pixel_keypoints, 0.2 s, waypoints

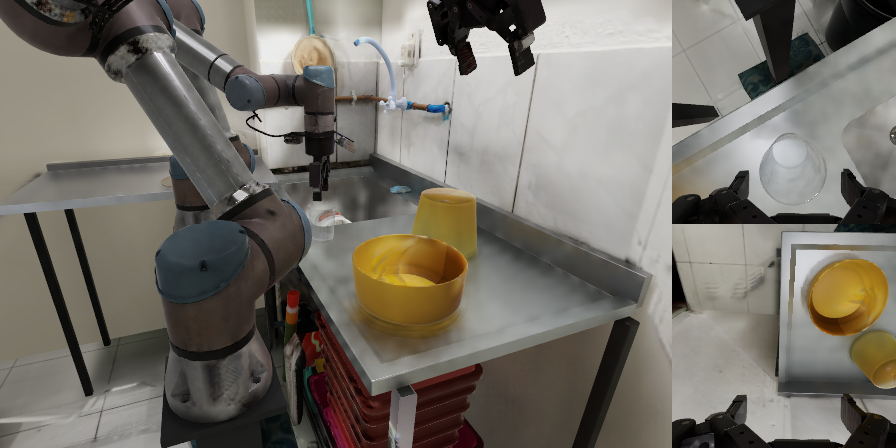R 200 -191 475, 47 73 49, -37 -34 86, 88. L -39 -77 1012, 1 93 38, 16 -37 91, 88. Camera 442, 0 -92 -38

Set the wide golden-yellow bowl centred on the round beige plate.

L493388477496447479489466477
